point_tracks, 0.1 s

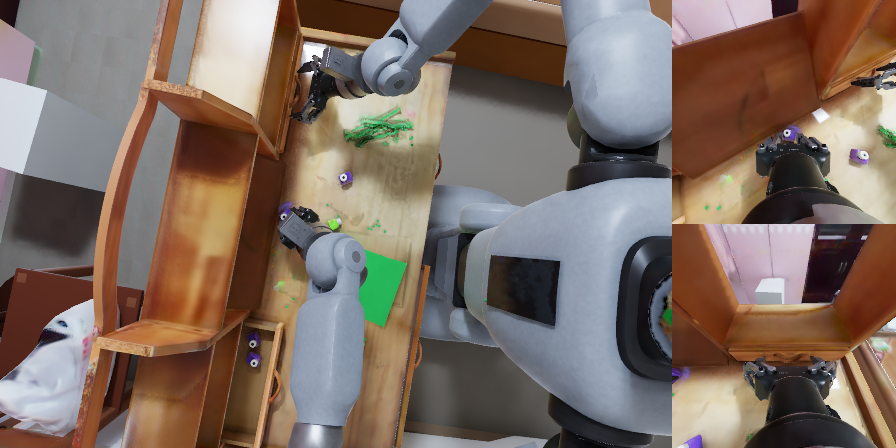R -98 -295 971, -65 -8 75, 18 -98 5, 102. L -114 -19 976, -38 -29 88, 64 -76 3, 31. Camera 992, 0 -4 -100
0: (326.5, 86.0, 0.881)
1: (288.2, 120.5, 0.968)
2: (297.9, 68.9, 0.974)
10: (302.7, 231.6, 0.871)
11: (293.4, 207.3, 0.977)
12: (279.1, 224.2, 0.975)

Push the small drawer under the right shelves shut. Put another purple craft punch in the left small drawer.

0: (323.9, 84.6, 0.880)
1: (285.4, 119.1, 0.967)
2: (295.2, 67.3, 0.973)
10: (302.7, 231.6, 0.871)
11: (291.7, 209.3, 0.977)
12: (280.8, 222.2, 0.975)
